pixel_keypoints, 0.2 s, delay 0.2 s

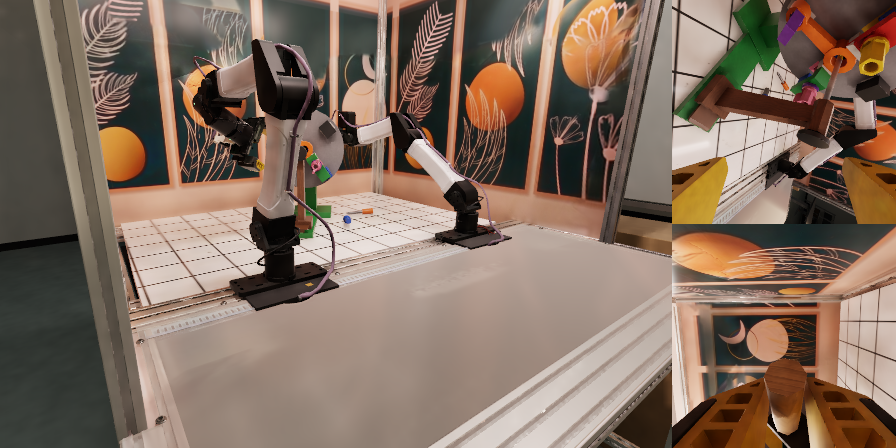R -128 -331 1408, -97 6 -25, -1 97 26, 21. L -188 -198 1001, 49 28 83, 30 -94 15, 78. Camera 328, 0 -96 -26

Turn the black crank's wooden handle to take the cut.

R493385507463381510464392506 L400359500437365501424418499
